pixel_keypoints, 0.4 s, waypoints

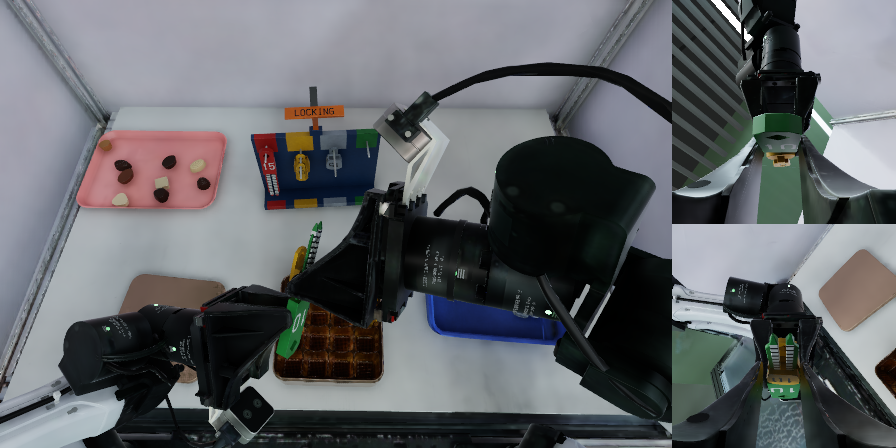R -21 43 343, -91 -14 40, 42 -19 89, 23. L -43 89 362, 91 2 -42, 41 -19 89, 26. Camera 737, 0 -49 -87

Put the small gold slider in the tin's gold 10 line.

R631570465475533472495518464 L357624500459638469449650532
